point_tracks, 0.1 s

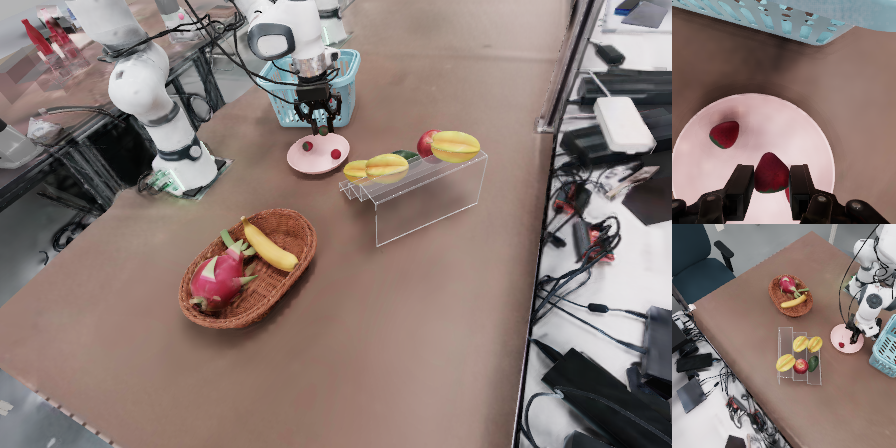R -39 -287 1106, 15 65 75, 99 -13 -8, 29. Camera 706, -15 -67 -73
0: (315.7, 93.0, 1.016)
1: (315.3, 130.5, 1.108)
2: (331.2, 128.0, 1.104)

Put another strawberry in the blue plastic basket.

0: (310.5, 72.5, 0.983)
1: (315.3, 111.5, 1.076)
2: (322.0, 110.5, 1.074)
